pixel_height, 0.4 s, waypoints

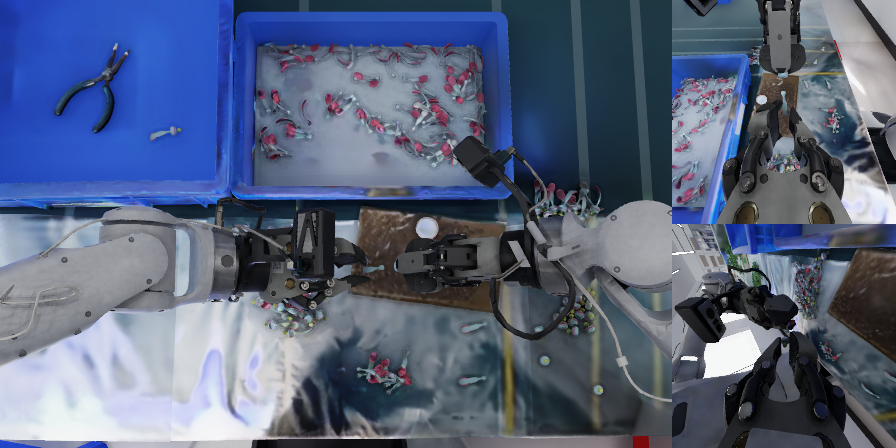R 76 745 74, -87 49 0, 49 87 0, 10. L 26 782 69, 92 38 0, 0 0 -100, 8. Camera 898, 0 99 16, 100 0 0

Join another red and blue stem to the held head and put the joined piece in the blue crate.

R398264149500500500490 L355266118501502498492
